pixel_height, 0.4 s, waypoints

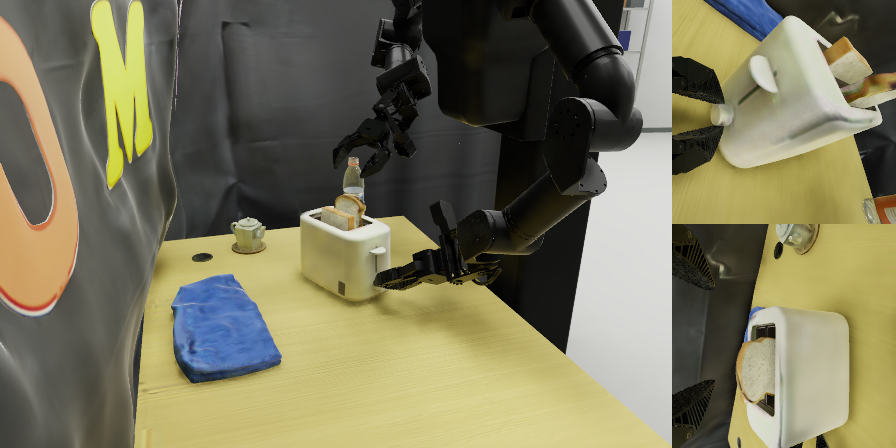R 14 377 1305, -60 64 -47, 62 2 -78, 95. L 101 575 1128, -71 53 45, 69 44 57, 25. Camera 618, 0 36 93, 100 0 0

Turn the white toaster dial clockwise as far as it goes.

R342178242500500500499 L383285043461500548493
